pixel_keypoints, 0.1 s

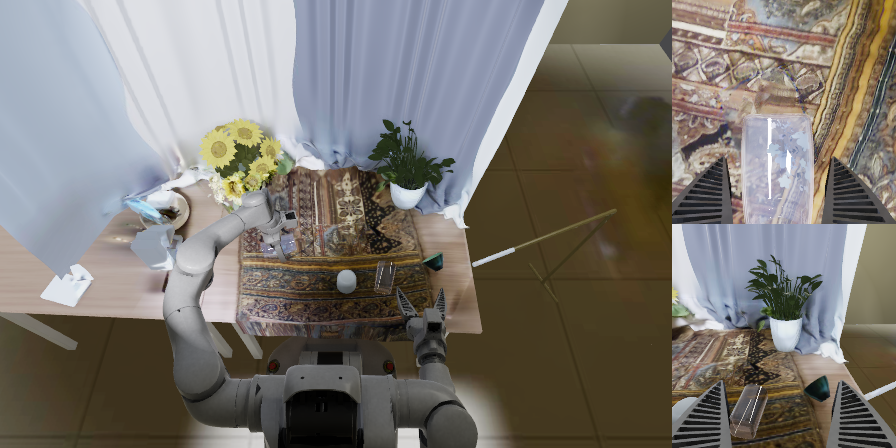R 250 201 1215, 4 -59 80, 100 2 -3, 119. L -210 84 1531, 8 46 89, 27 85 -46, 108. Camera 1365, 0 -54 -84

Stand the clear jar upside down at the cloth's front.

L438512499447549505442518494
